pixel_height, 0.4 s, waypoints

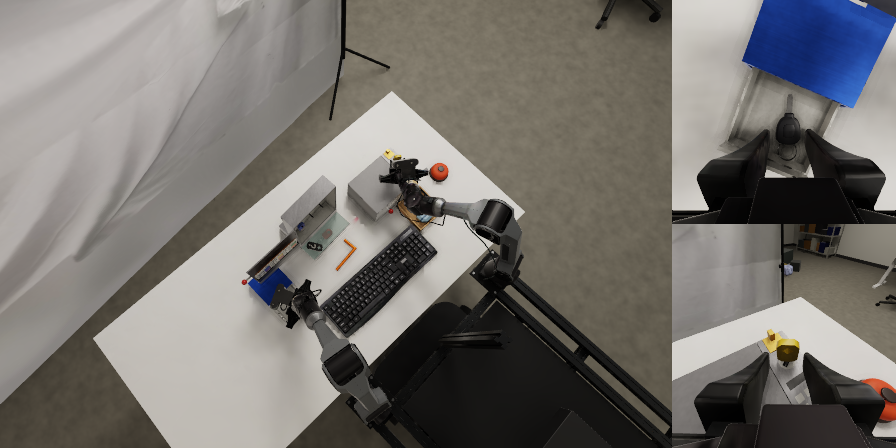R 207 1309 603, -14 51 85, 99 0 16, 39. L -149 1410 130, -22 97 8, 37 0 93, 42. Camera 1434, -1 96 28, 100 1 0

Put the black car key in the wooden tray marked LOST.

R401158172500483510501 L295303018501499501501
